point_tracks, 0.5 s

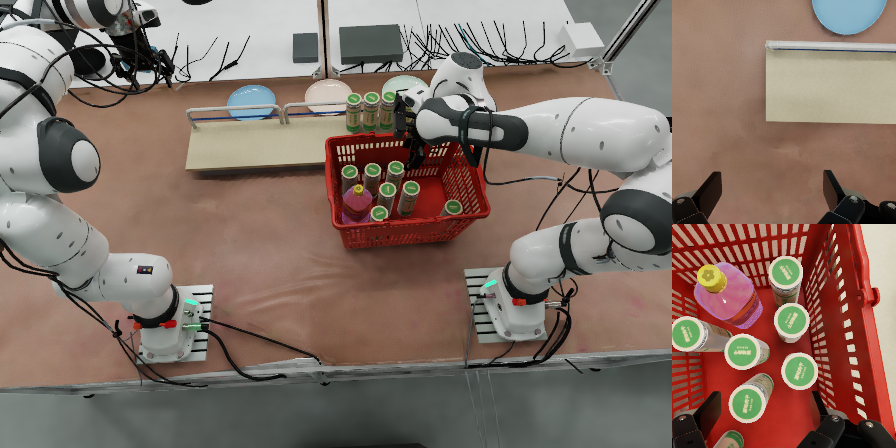R 209 -196 1098, -21 45 87, 5 -88 47, 81. L -518 -390 1055, 3 52 85, 100 -8 2, 89. Camera 1165, -2 -44 -90
0: (423.0, 131.5, 0.994)
1: (406.7, 172.1, 1.075)
2: (405.6, 145.0, 1.122)
10: (134.1, 48.9, 0.953)
11: (174.0, 86.3, 1.056)
12: (135.8, 89.0, 1.054)

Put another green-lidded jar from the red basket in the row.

0: (430.5, 154.5, 1.024)
1: (414.0, 191.8, 1.107)
2: (411.5, 164.4, 1.151)
